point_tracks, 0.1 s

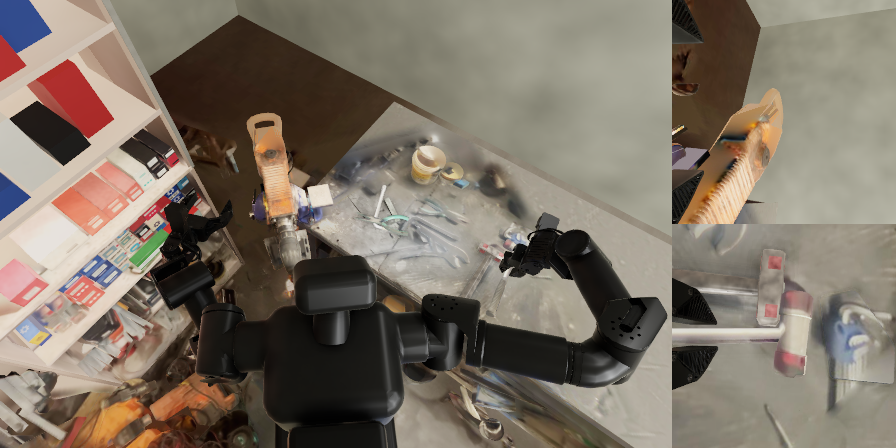R 542 145 1187, 6 34 94, 86 46 -23, 20. L -367 -85 1150, 22 -70 68, 97 21 -10, 103. Camera 1185, 0 -48 -88
0: (524.0, 260.4, 1.074)
1: (502.6, 267.0, 1.191)
2: (514.7, 273.2, 1.182)
10: (197.0, 223.7, 1.068)
11: (234.6, 200.2, 1.143)
12: (196.7, 192.0, 1.156)

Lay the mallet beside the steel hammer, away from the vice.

0: (534.7, 271.2, 1.077)
1: (516.2, 278.5, 1.191)
2: (522.2, 281.9, 1.186)
